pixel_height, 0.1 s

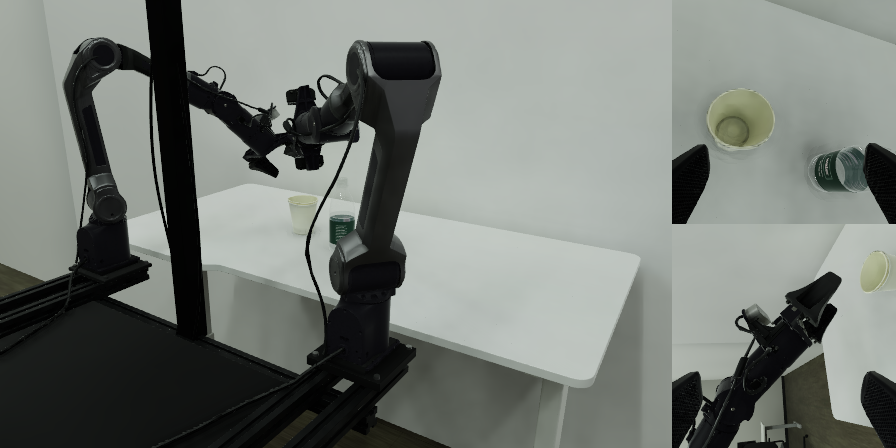R -72 176 1106, -31 19 93, 12 98 -17, 99. L -110 290 1302, 63 69 36, 74 -40 -53, 99. Camera 476, 0 32 95, 100 0 0

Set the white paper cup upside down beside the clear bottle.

R299130300500500500501 L292170171505513520501
